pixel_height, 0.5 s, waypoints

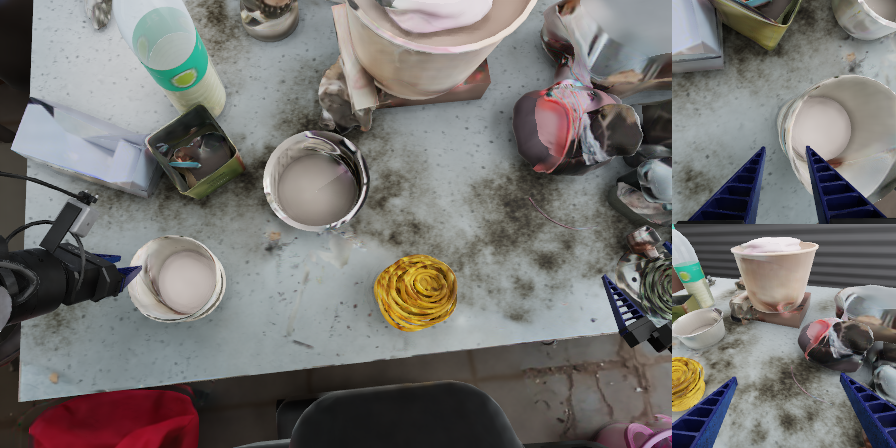R 430 672 91, -43 29 85, 89 0 45, 103. L -341 772 106, 32 89 32, 90 -17 -40, 42. Camera 914, 0 98 22, 100 0 0

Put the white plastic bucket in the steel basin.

L136261125500500500458
